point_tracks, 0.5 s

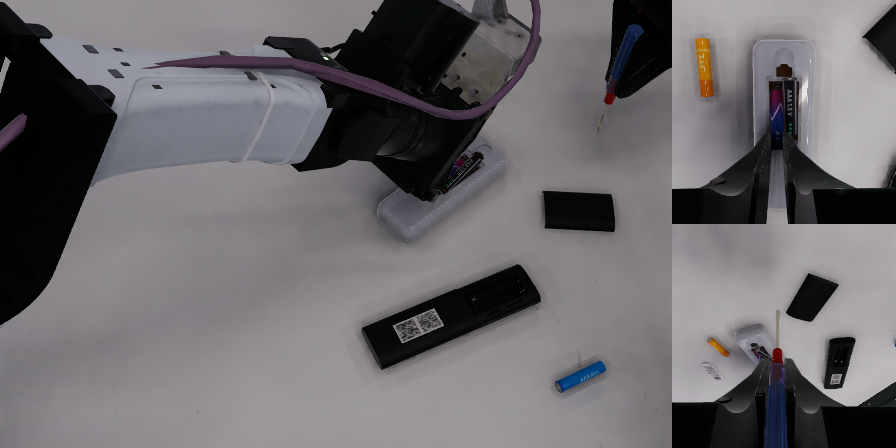R 247 -124 751, 2 55 83, 32 79 -53, 13. L 93 -50 810, 51 1 86, 66 63 -40, 10. Camera 696, 0 -53 -85
0: (672.9, -38.8, 0.651)
1: (621.4, 61.5, 0.760)
2: (640.8, 89.3, 0.742)
10: (376.0, 158.6, 0.707)
11: (451.0, 178.2, 0.804)
12: (427.6, 158.1, 0.816)

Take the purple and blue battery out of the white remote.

0: (673.0, -38.8, 0.651)
1: (625.2, 66.9, 0.756)
2: (637.0, 83.7, 0.746)
10: (375.3, 160.8, 0.710)
11: (447.6, 178.5, 0.808)
12: (430.4, 163.6, 0.817)
